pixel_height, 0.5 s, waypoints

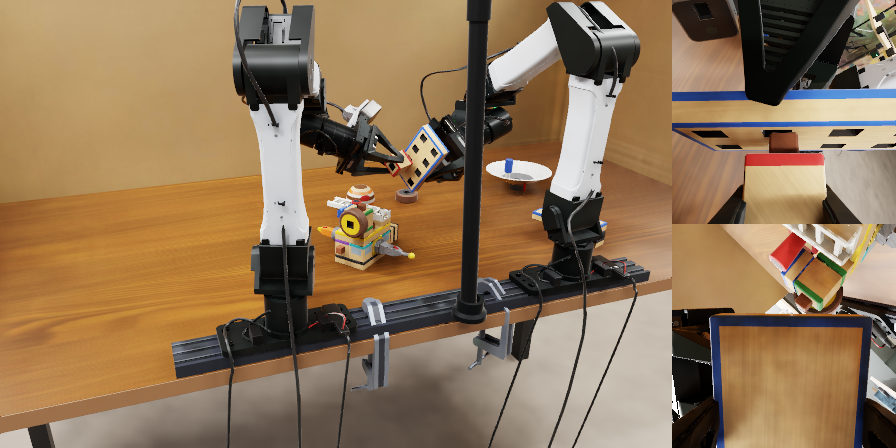R 154 337 1045, -84 31 -44, 53 64 -56, 63. L 100 327 1018, 92 39 5, 34 -74 -58, 31. Camera 517, 0 40 92, 100 1 0

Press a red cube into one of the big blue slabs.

R420161186500498505459 L393161192501500499469
